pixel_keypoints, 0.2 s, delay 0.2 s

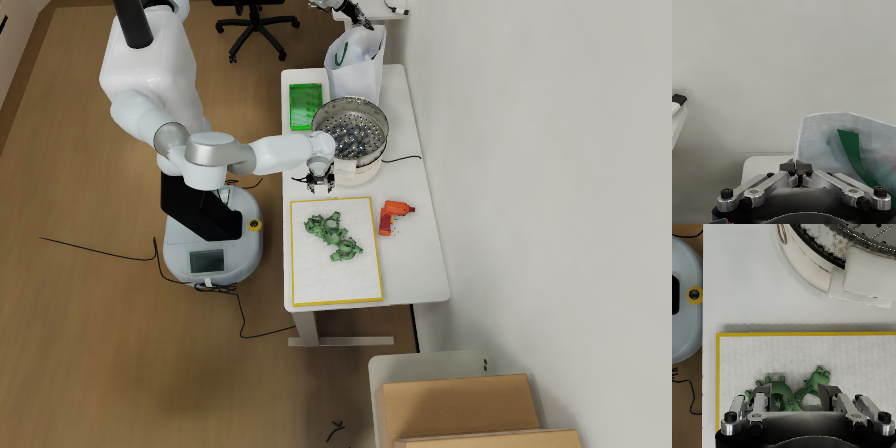R -52 -113 1433, -1 33 94, 100 -3 2, 48. L 148 -796 1656, 73 25 64, 6 90 -42, 3. Camera 1415, 0 -45 -89

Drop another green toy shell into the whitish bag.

R482466525475490520491489521 L516184500536210501536207498
